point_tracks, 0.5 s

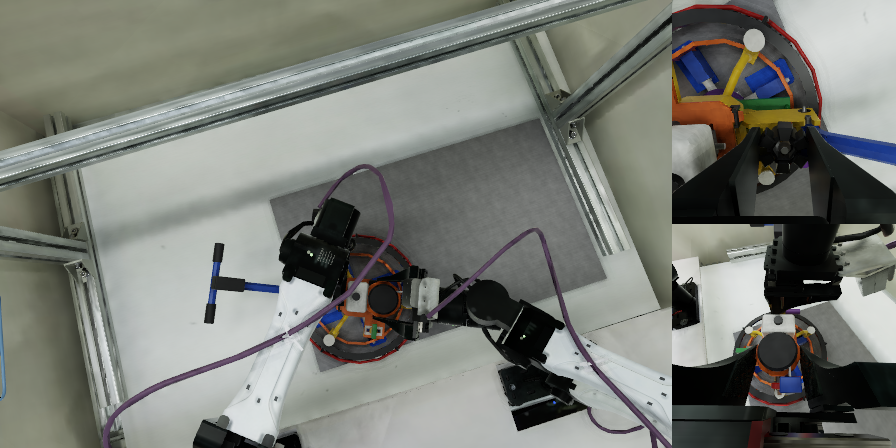R 80 131 795, -96 -6 29, 11 -98 16, 62. L -31 125 819, -1 17 99, -99 -14 1, 39. Camera 956, 0 -19 -98
0: (453.1, 306.9, 0.761)
1: (379.7, 323.2, 0.789)
2: (384.0, 275.6, 0.802)
10: (316.7, 292.5, 0.701)
11: (302.2, 291.8, 0.819)
12: (334.9, 296.4, 0.819)

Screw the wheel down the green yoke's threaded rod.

0: (453.1, 306.9, 0.761)
1: (380.7, 311.3, 0.792)
2: (382.9, 287.2, 0.798)
10: (317.8, 292.3, 0.701)
11: (298.7, 291.2, 0.819)
12: (340.2, 296.9, 0.818)
